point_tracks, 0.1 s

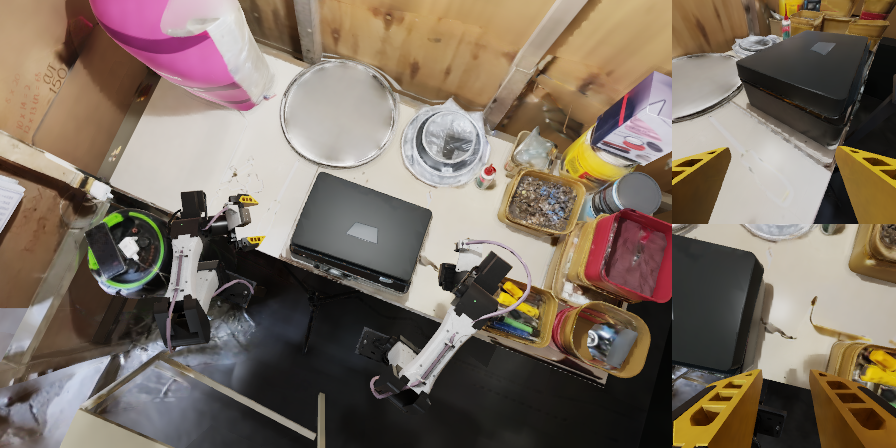R 305 119 1176, 4 -19 98, 99 12 -2, 41. L -219 -10 1302, 90 -13 43, 24 94 -22, 94. Camera 1419, 0 -18 -98
0: (468.0, 286.6, 1.058)
1: (444.7, 269.7, 1.177)
2: (468.6, 272.6, 1.175)
10: (214.4, 226.0, 1.251)
11: (261.8, 239.7, 1.290)
12: (253.4, 201.4, 1.315)

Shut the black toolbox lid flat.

0: (467.9, 286.6, 1.058)
1: (444.8, 269.7, 1.177)
2: (468.4, 272.5, 1.176)
10: (210.5, 224.0, 1.238)
11: (258.3, 238.1, 1.279)
12: (250.6, 198.5, 1.296)
